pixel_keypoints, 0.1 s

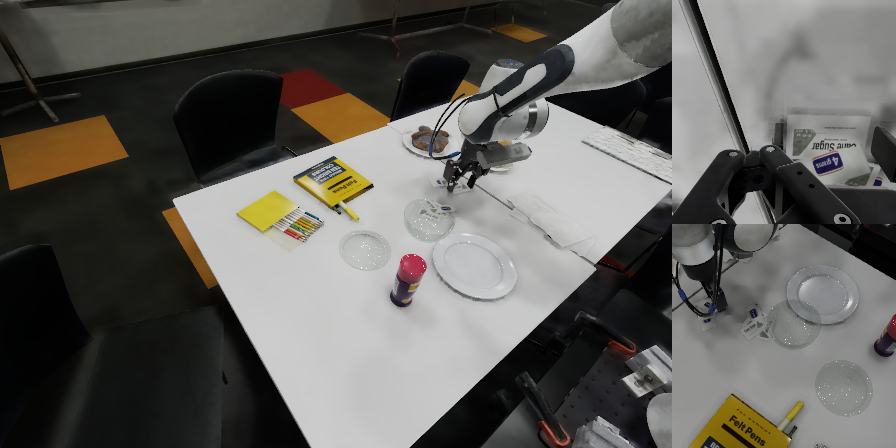R 359 -106 983, -7 69 72, -94 19 -27, 67. Camera 618, 7 -69 -72

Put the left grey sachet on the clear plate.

R638393500635442499611449501
